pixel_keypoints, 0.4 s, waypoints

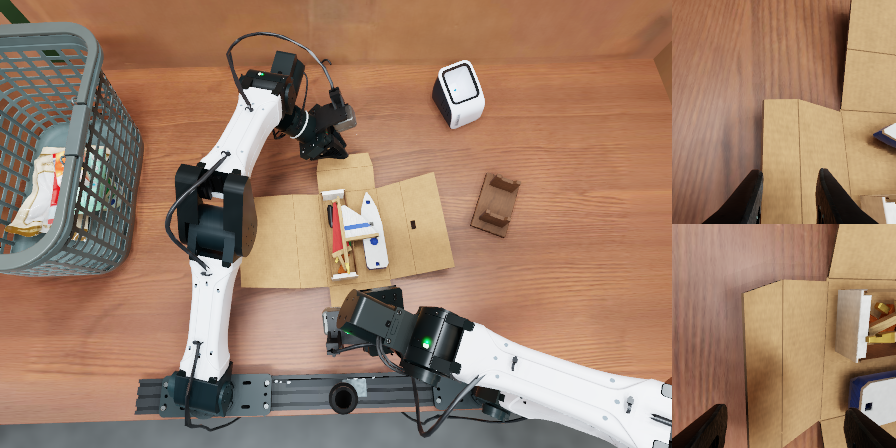R 60 157 699, -22 0 98, -10 -99 -2, 54. L 10 -157 815, 72 29 63, 10 85 -51, 25. Camera 793, 0 -33 -95

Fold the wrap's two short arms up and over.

R554656543534658536530604536 L461365533506421522503381540
